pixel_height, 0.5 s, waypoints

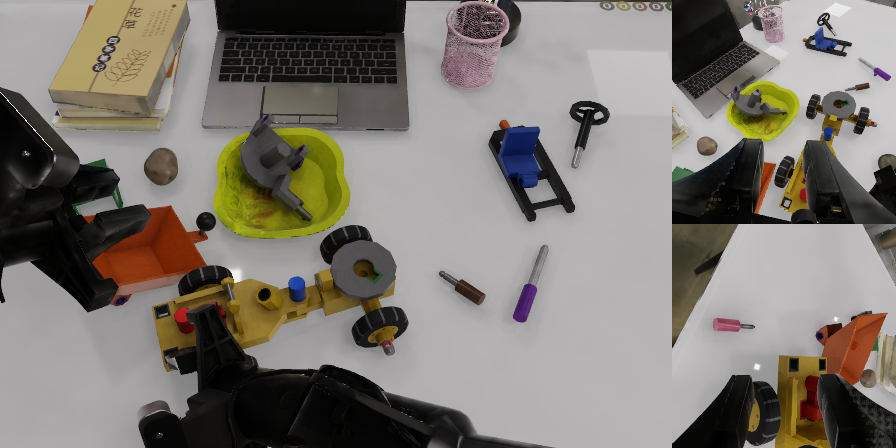R -133 609 231, -63 67 38, -28 -66 70, 41. L -176 440 321, 55 57 62, 66 16 -73, 24. Camera 726, 0 83 56, 100 0 0

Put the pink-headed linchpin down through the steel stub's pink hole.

R167420085530451453499 L116202286500500500499
